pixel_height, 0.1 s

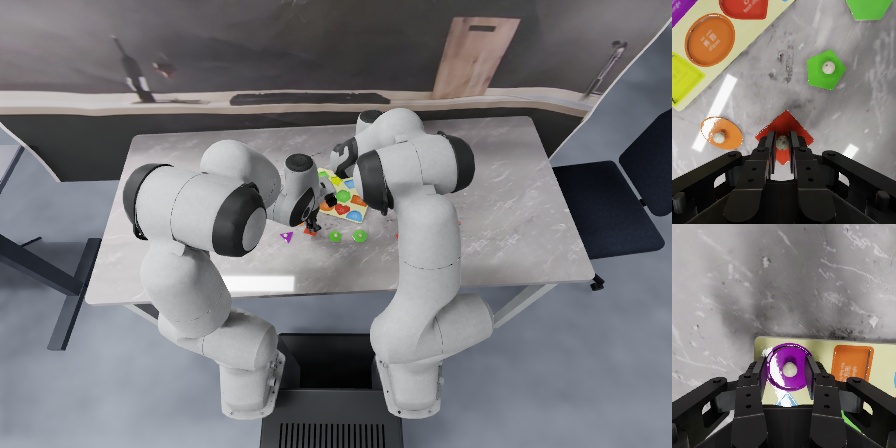R 84 1096 783, 1 100 0, -28 0 -96, 34. L -109 1059 596, 0 100 1, 49 1 -87, 12. Camera 1121, -2 87 49, 100 2 0

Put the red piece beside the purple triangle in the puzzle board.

R368179060500500501499 L304216068498500500488
